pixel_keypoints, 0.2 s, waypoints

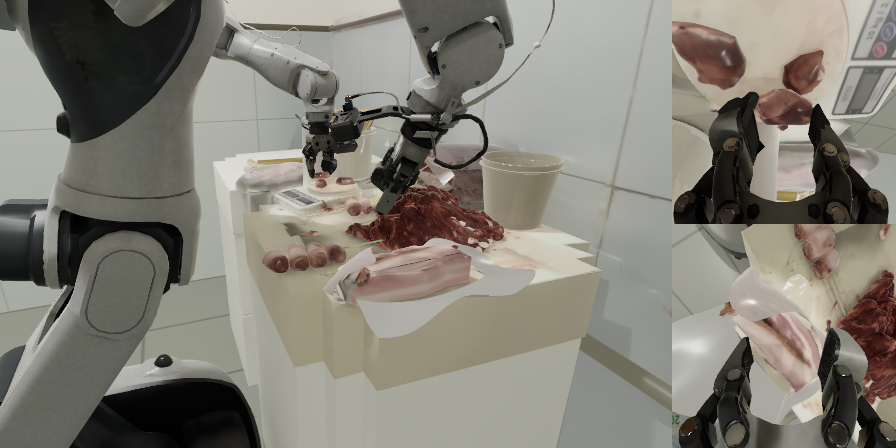R 74 -41 670, -39 74 55, 14 -54 83, 67. L -48 -149 1229, 1 94 35, -80 21 -56, 44. Camera 355, 0 -94 -34

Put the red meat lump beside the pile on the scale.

R584365501545484498548442504 L483365503481427513487426493
